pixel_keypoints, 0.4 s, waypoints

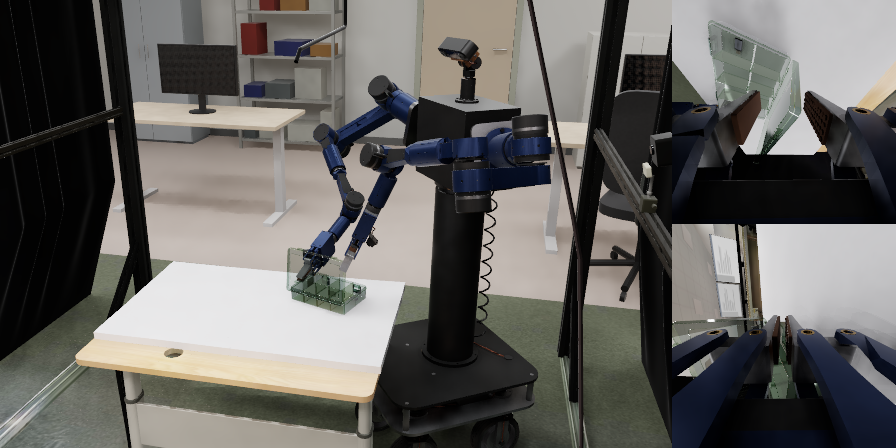R -108 164 2007, -47 60 -65, 12 77 63, 5. L 28 112 1799, -39 83 39, -19 34 -92, 45. Camera 882, 0 -94 -34

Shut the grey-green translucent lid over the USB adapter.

R485542500466576502468581499 L532510516513570514517554517
